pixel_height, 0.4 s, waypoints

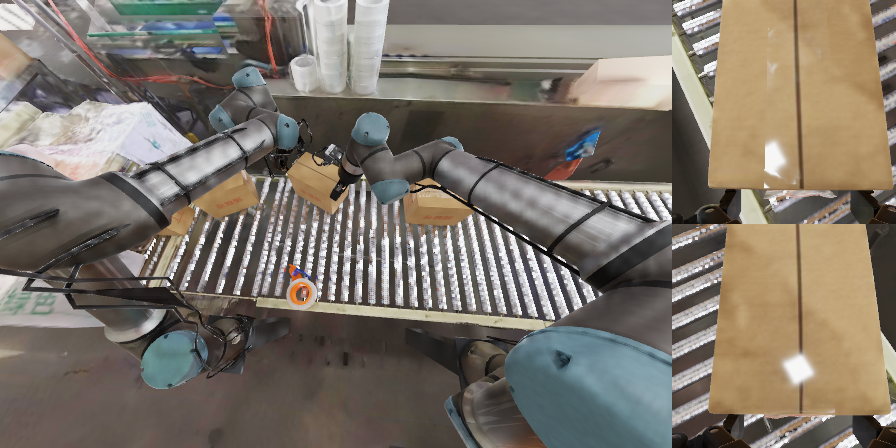R -2 597 394, -22 97 15, 55 0 84, 88. L -181 603 512, 22 96 -15, -55 -1 -84, 88. Camera 740, -3 92 39, 100 4 0

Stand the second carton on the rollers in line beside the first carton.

R350189149501489501500 L305169144500491499500
